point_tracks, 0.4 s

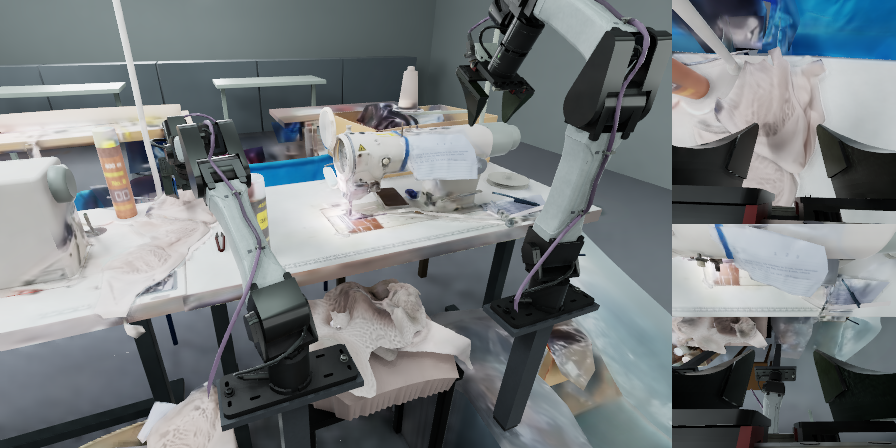R 337 -238 827, -17 57 80, 94 -16 31, 87. L -402 -93 1057, -28 14 95, 93 -20 31, 86. Camera 480, 0 -89 -46
0: (518.7, 67.7, 0.731)
1: (468.3, 118.5, 0.811)
2: (507.3, 115.2, 0.844)
10: (190.2, 180.2, 0.943)
11: (213.2, 187.9, 1.073)
12: (174.1, 194.3, 1.040)

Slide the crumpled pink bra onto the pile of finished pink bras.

0: (518.7, 67.6, 0.731)
1: (468.2, 118.5, 0.810)
2: (507.2, 115.2, 0.844)
10: (183.4, 174.5, 0.955)
11: (205.8, 175.6, 1.085)
12: (166.4, 180.7, 1.052)
